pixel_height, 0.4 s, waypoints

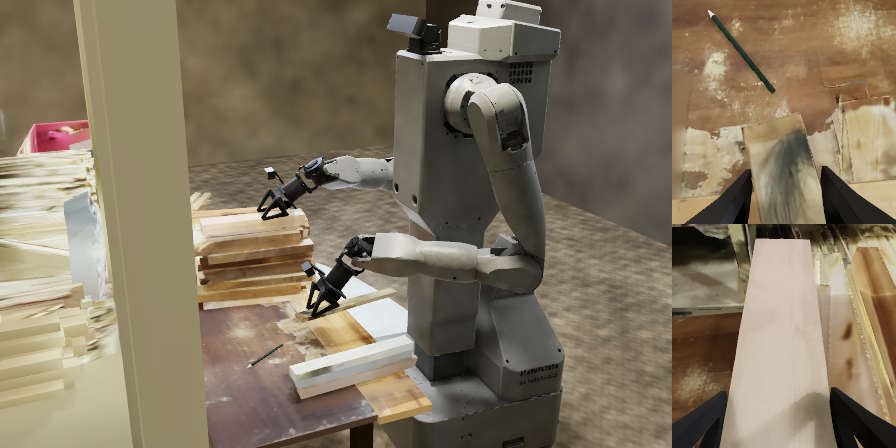R -221 692 1991, -80 54 -25, -30 0 95, 62. L -64 888 1737, -62 76 -19, -30 0 95, 43. Camera 979, 0 34 94, 100 0 0

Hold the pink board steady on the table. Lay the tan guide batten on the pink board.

R266213289500497501459 L311311093500503500457
